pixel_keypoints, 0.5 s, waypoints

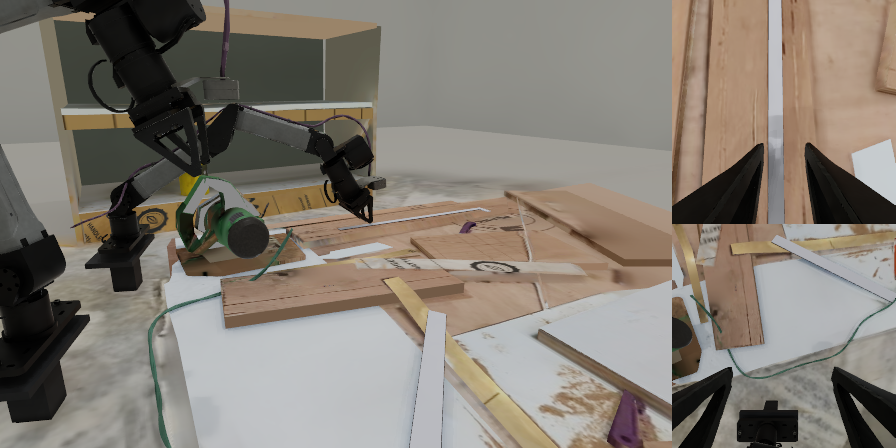R -185 -85 579, 43 84 32, 16 28 -95, 90. L 80 -20 1203, 48 73 49, 44 28 -85, 36. Camera 381, 0 -96 -29

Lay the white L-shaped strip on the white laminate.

L509452512532506514524498507
